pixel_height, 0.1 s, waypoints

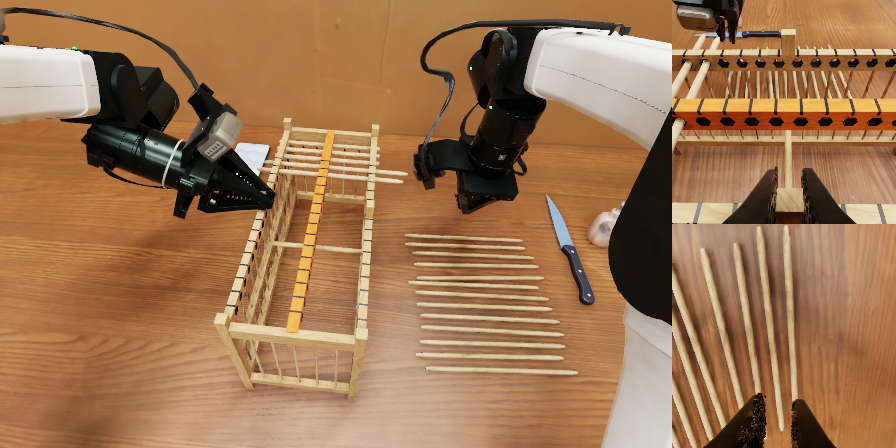R 208 410 402, 2 99 13, 9 -13 99, 14. L -86 336 335, 91 41 -10, -11 0 -99, 12. Camera 523, 1 75 66, 100 -2 0

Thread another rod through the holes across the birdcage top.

R489201110497498498499 L263201181499501501488
